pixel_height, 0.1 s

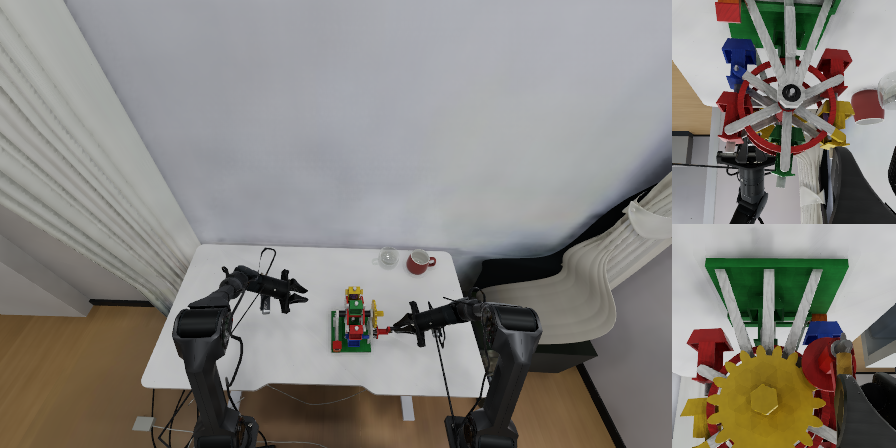R 231 952 364, -77 64 -1, 1 0 -100, 12. L -89 870 441, 77 64 10, -13 0 99, 23. Camera 1103, 2 75 66, 100 -2 0

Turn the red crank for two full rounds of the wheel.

R396323145501500499488 L303295233500500500501
